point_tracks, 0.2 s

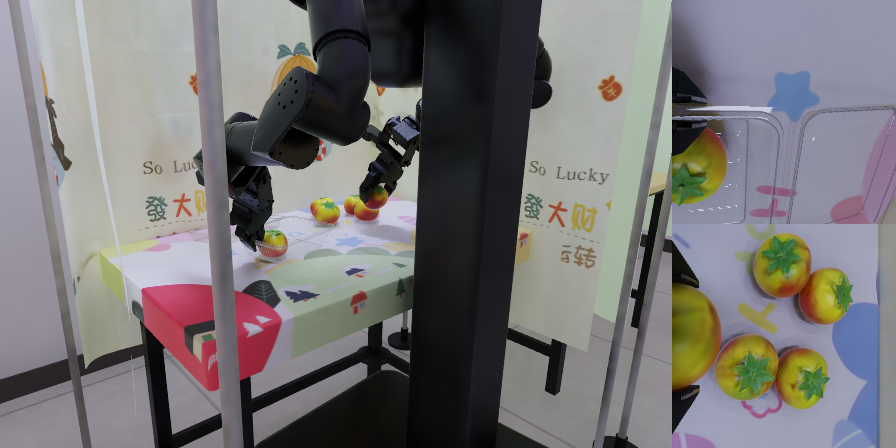R 107 -73 1400, -30 75 59, 77 -18 62, 74. L -187 44 1128, -4 69 73, 56 -59 59, 12. Camera 404, 0 -96 -28
0: (389.2, 163.1, 1.329)
1: (361.7, 200.7, 1.371)
2: (385.7, 195.7, 1.429)
10: (249.3, 205.7, 1.041)
11: (258.4, 239.1, 1.137)
12: (249.2, 247.7, 1.119)

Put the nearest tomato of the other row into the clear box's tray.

0: (389.3, 161.8, 1.328)
1: (362.4, 199.3, 1.371)
2: (384.8, 194.6, 1.426)
10: (249.3, 205.6, 1.041)
11: (257.5, 239.9, 1.135)
12: (250.2, 246.6, 1.121)
